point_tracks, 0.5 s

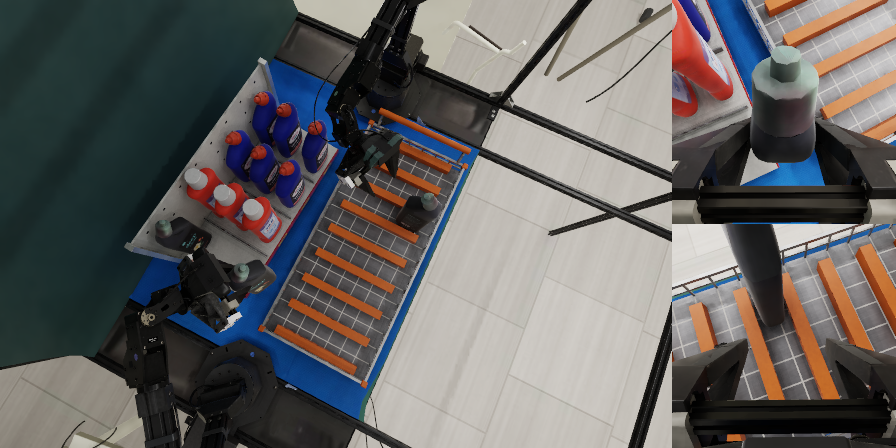R 108 -98 845, 49 63 60, -73 68 -12, 62. L -200 114 746, 53 -17 83, 58 79 -20, 41. Camera 1029, 0 -21 -98
0: (358.7, 143.0, 0.773)
1: (394.4, 170.7, 0.850)
2: (369.5, 194.0, 0.840)
10: (189.3, 299.4, 0.646)
11: (247.3, 291.6, 0.740)
12: (231.8, 267.3, 0.752)

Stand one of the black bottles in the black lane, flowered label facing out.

0: (359.4, 156.1, 0.799)
1: (397.7, 175.6, 0.873)
2: (378.7, 202.6, 0.860)
10: (160.9, 288.1, 0.654)
11: (211.4, 263.6, 0.755)
12: (204.4, 257.6, 0.757)
